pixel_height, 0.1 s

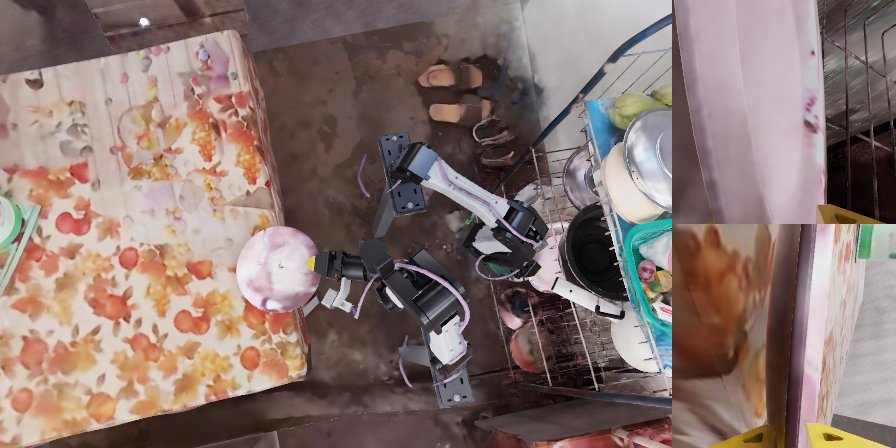R -56 1262 174, -95 29 12, -30 -95 -2, 9. L 581 1565 214, 86 50 -12, 26 -64 -73, 17. Camera 1646, 0 98 21, 100 0 0

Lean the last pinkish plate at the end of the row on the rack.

R312264384500500500491 L535266090496499496501
